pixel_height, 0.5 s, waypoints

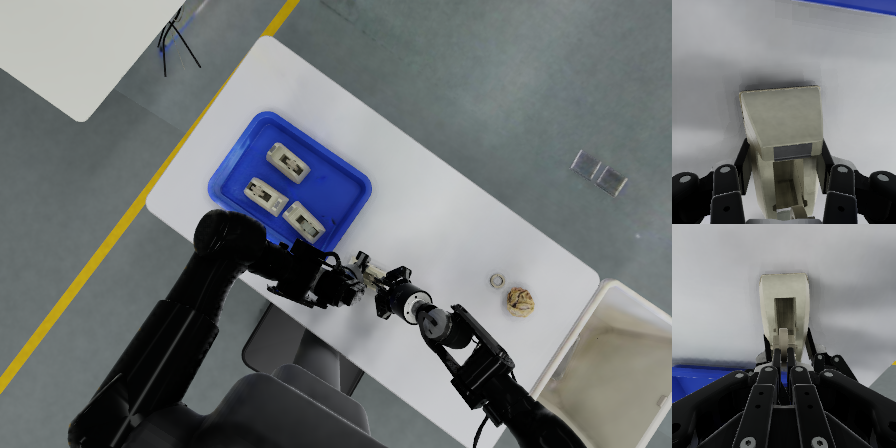R 105 902 -114, -38 90 20, -46 0 -89, 8. L 66 969 -99, 32 95 3, 44 -17 88, 50. Camera 1003, 0 100 3, 100 0 0

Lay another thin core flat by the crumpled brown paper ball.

R385278126502523501492 L360275051500500500516
